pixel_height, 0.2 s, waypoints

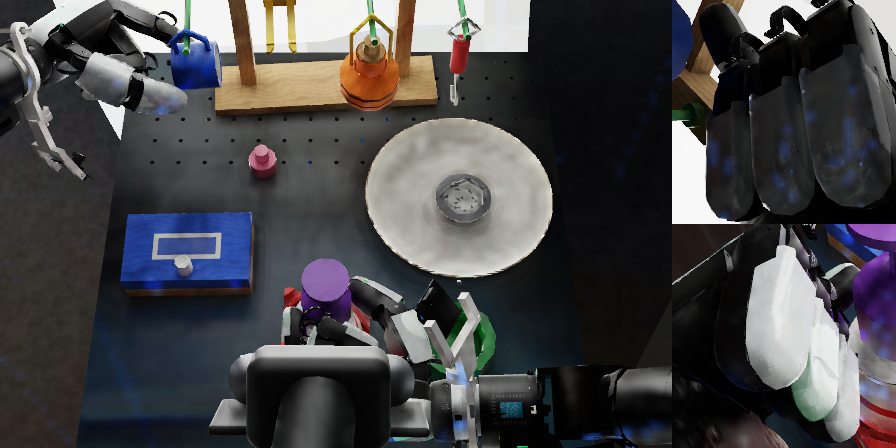R -12 730 322, -39 34 86, 91 -1 42, 43, tips 21 102 77, 25 36 85, 22 75 6, 41 72 -3, 58 70 -12. L -167 724 577, 100 2 -1, 1 25 97, 66, tips 25 -117 80, 28 -28 89, 13 -78 8, 31 -76 -3, 47 -74 -13. Camera 859, -1 87 48, 100 1 0

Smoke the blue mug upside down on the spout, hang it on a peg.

R327311121499500500486t500500500i500500500m500500500 L185071138500498500506t500501500i500499500m500500500l500500500
